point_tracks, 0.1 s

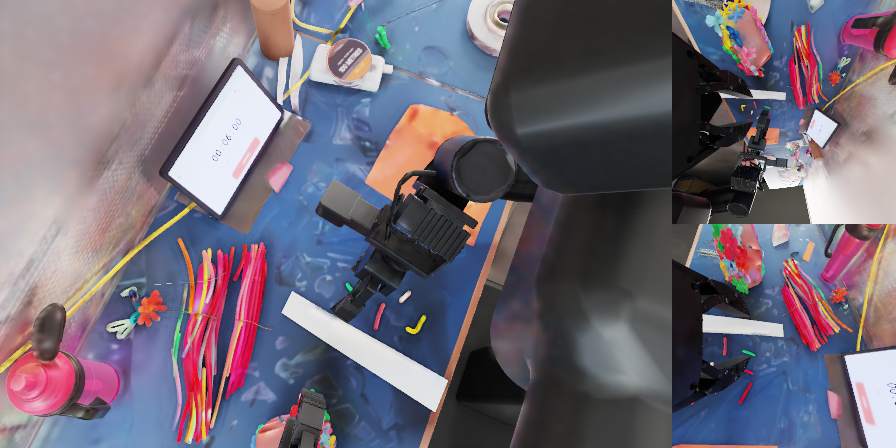R 19 110 876, -37 44 82, 42 -71 57, 77. L -38 226 656, 11 -43 90, 37 -82 -44, 47. Camera 949, 0 -30 -96
0: (380.5, 264.5, 0.778)
1: (335.0, 317.5, 0.849)
2: (359.5, 270.1, 0.904)
10: (285.0, 501.4, 0.548)
11: (313.8, 393.4, 0.641)
12: (294.4, 430.7, 0.670)

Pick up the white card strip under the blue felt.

0: (375.9, 276.7, 0.777)
1: (331.4, 329.7, 0.847)
2: (356.8, 282.7, 0.903)
10: (290.0, 502.1, 0.551)
11: (319.1, 396.2, 0.644)
12: (302.5, 430.0, 0.672)
